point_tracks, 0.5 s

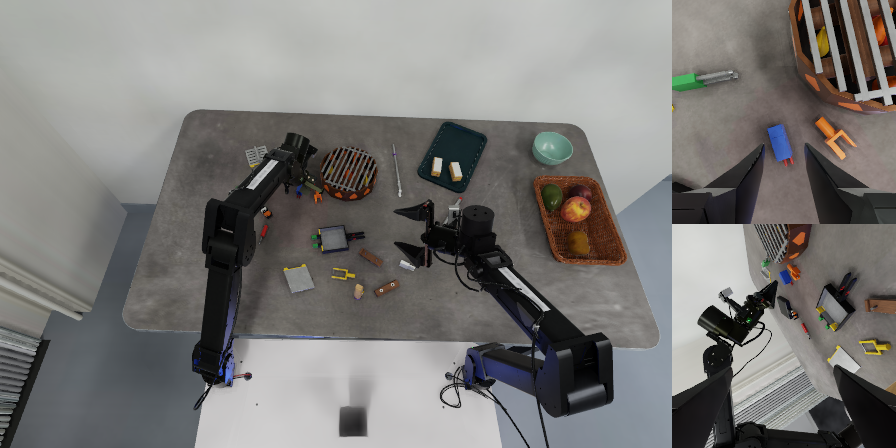R 150 11 900, -82 -23 53, 9 85 51, 87. L -104 -125 1118, 9 6 99, 85 51 -11, 31. Camera 979, 2 -49 -87
0: (447.2, 241.4, 0.836)
1: (398.4, 209.0, 0.872)
2: (398.6, 246.8, 0.927)
10: (292.8, 174.2, 0.999)
11: (308.4, 186.3, 1.116)
12: (293.9, 177.7, 1.121)

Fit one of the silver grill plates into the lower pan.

0: (447.2, 241.4, 0.836)
1: (398.5, 208.9, 0.872)
2: (398.6, 247.0, 0.927)
10: (277.9, 164.5, 1.036)
11: (289.8, 168.7, 1.157)
12: (273.3, 165.7, 1.153)
